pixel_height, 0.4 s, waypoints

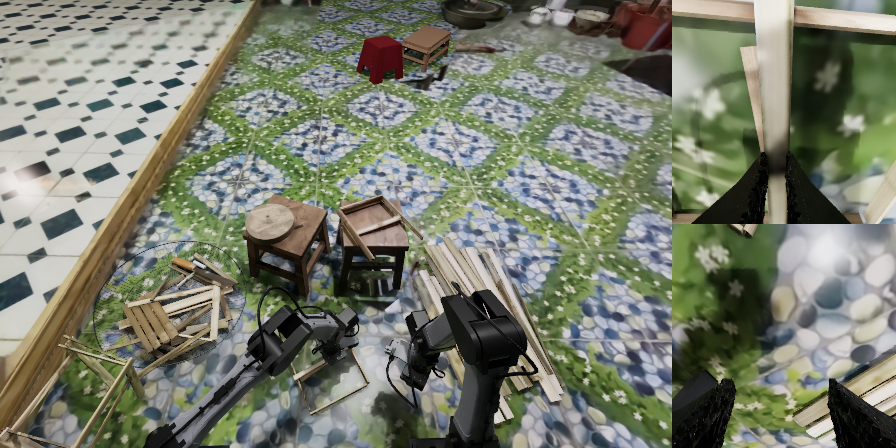R 255 1008 313, 0 100 -1, 53 1 85, 65. L 6 1141 409, 0 100 -1, 50 -1 -87, 14. Camera 1187, 2 74 67, 100 -2 0

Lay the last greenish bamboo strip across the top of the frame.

R414374179501500500501 L331356047500500500532
